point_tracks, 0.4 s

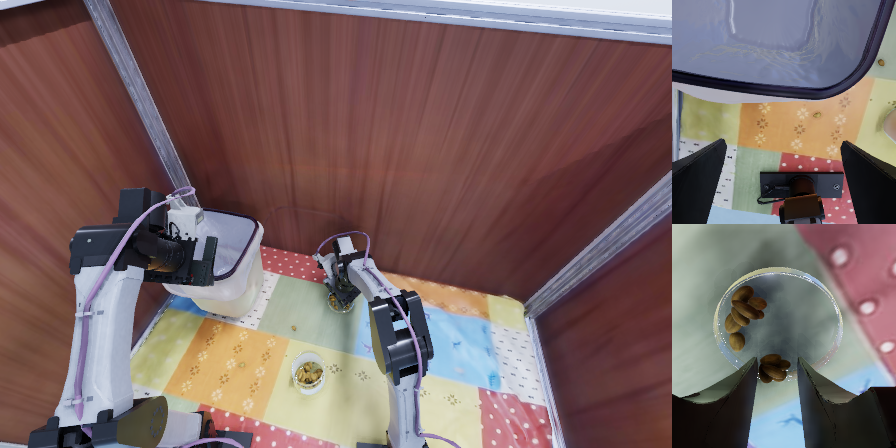R 28 249 921, -20 51 84, 76 -46 46, 29. L -319 119 635, 2 23 97, 100 8 -4, 87. Camera 871, 3 -67 -74
0: (354.5, 289.8, 0.820)
1: (339.1, 306.2, 0.909)
2: (350.5, 297.2, 0.932)
10: (157.5, 274.9, 0.518)
11: (215.1, 280.0, 0.633)
12: (167.8, 275.8, 0.637)

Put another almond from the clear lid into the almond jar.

0: (354.3, 288.7, 0.818)
1: (342.3, 302.4, 0.914)
2: (346.9, 298.7, 0.924)
10: (157.5, 274.8, 0.518)
11: (215.2, 279.9, 0.633)
12: (167.8, 275.7, 0.637)
